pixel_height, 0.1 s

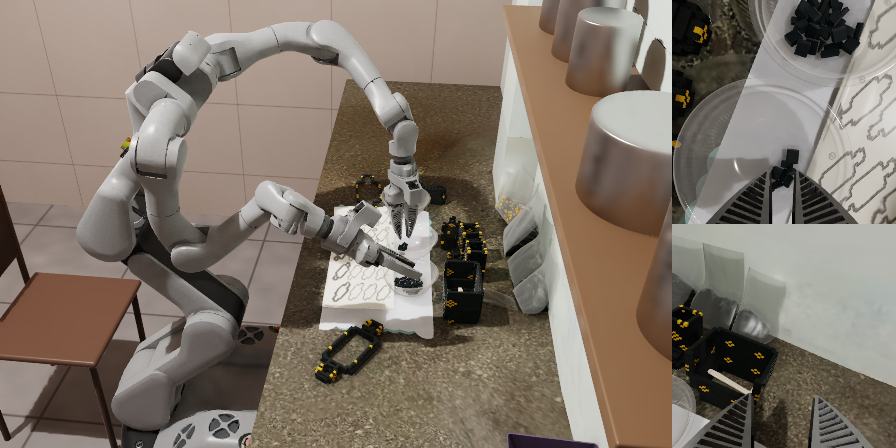R 183 1051 1341, 85 53 4, 18 -22 -96, 49. L 200 1198 1700, 6 100 -5, -95 4 -30, 19. Camera 1262, 0 56 83, 100 0 0

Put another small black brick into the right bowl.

R412269211500500500501 L403242043498511503498
